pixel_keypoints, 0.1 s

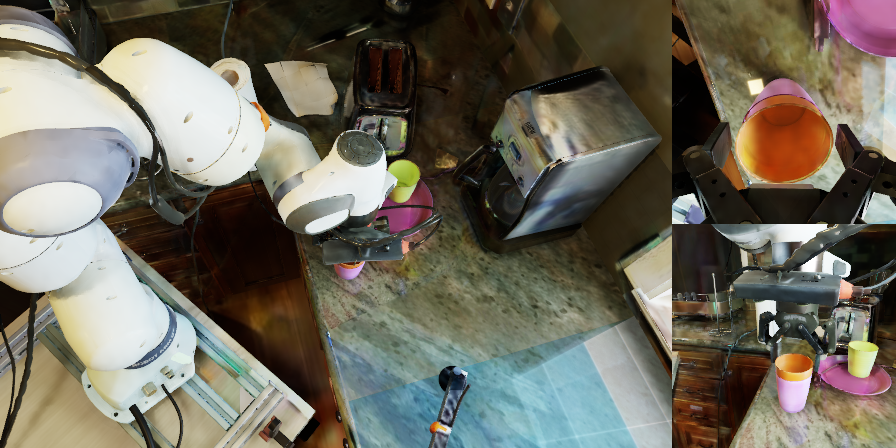R 28 48 1007, -1 47 88, 100 -7 5, 87. Camera 1009, 1 -46 -89

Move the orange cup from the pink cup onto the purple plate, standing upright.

R516500494487543494541536495
